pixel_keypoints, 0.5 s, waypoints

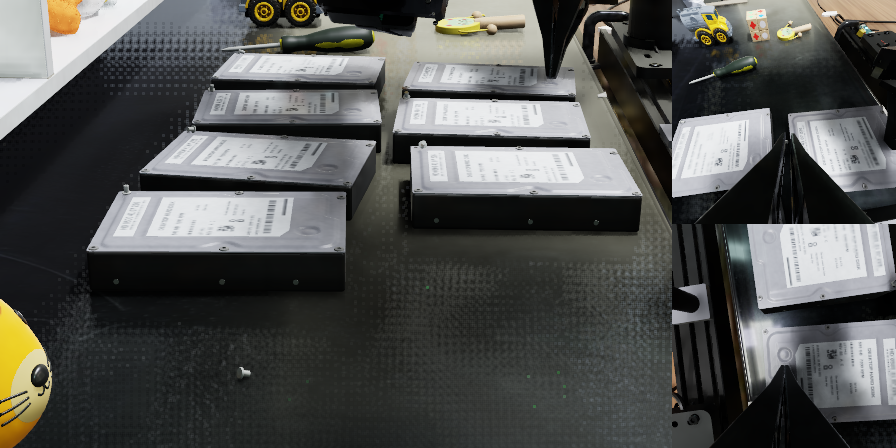R 184 -136 1000, -11 99 -5, -96 -10 25, 0. L 58 -173 1010, 23 28 93, 95 13 -28, 5. Camera 270, 0 -93 -36

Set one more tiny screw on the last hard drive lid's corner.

R732103502730270504706268504 L541126504588211502566209502
